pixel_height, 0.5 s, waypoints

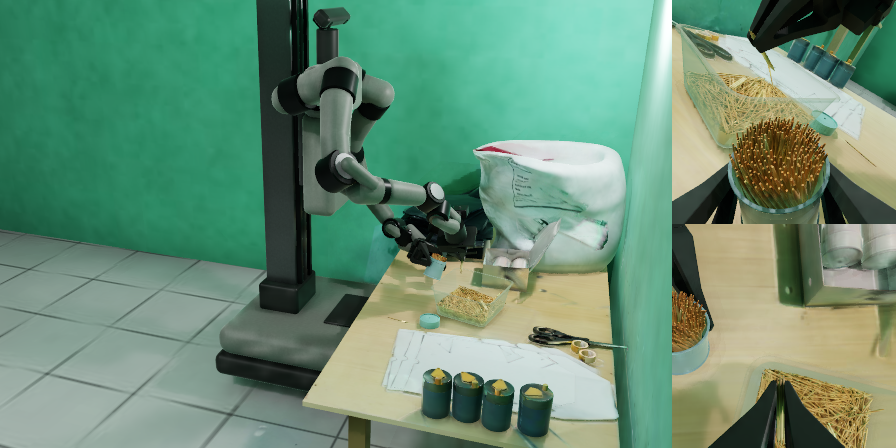R 348 724 1719, 30 85 43, 93 -15 -35, 5. L 289 780 1789, 25 5 -97, -88 -40 -24, 48. Base. Camera 848, 0 34 94, 100 0 0

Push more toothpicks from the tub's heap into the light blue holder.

R444233168548542481495 L436265068500500500493 B500500500
